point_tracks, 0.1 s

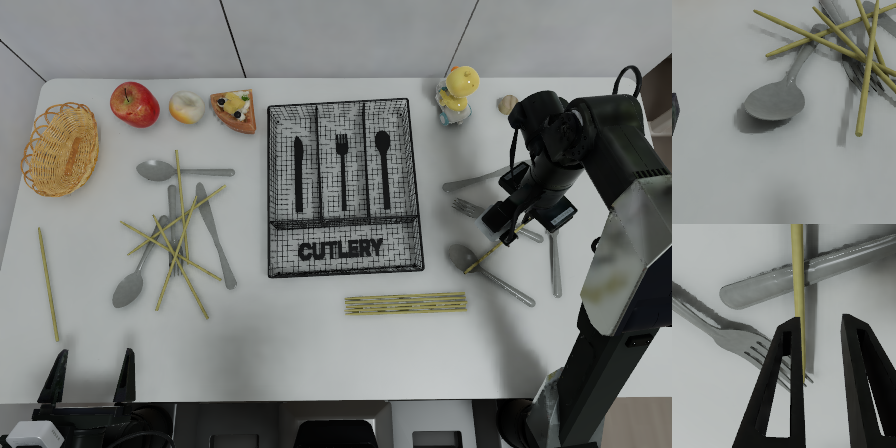R 310 -14 675, 14 38 92, -56 -73 39, 14. L -340 189 570, -1 -92 38, 100 -4 -7, 92. Camera 699, 1 -27 -96
0: (545.5, 181.6, 0.565)
1: (528.7, 223.0, 0.669)
2: (513.8, 208.5, 0.682)
10: (75.6, 454.7, 0.524)
11: (133.6, 357.0, 0.566)
12: (58.2, 358.4, 0.574)

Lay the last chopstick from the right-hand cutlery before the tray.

0: (560.4, 177.7, 0.575)
1: (542.0, 221.0, 0.677)
2: (526.6, 207.2, 0.690)
